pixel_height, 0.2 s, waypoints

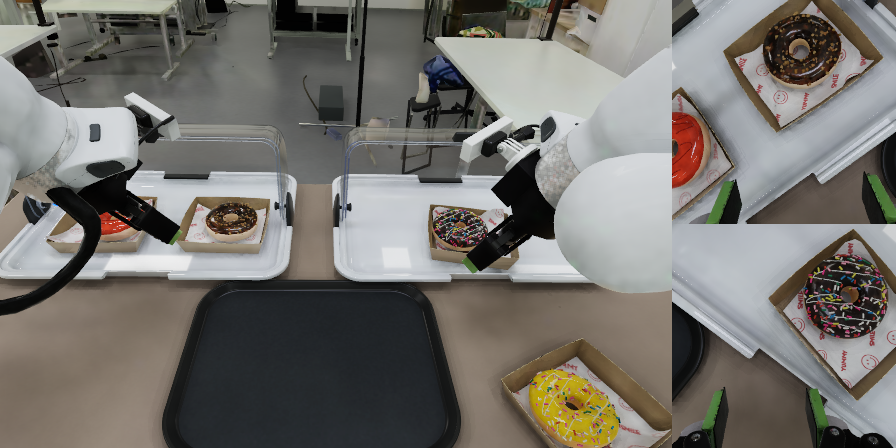R 223 386 428, -20 91 37, 78 -8 62, 60. L -248 368 455, 18 85 49, 85 12 -51, 83. Camera 482, 2 62 78, 100 -3 0

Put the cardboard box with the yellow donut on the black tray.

R509266094488502505460
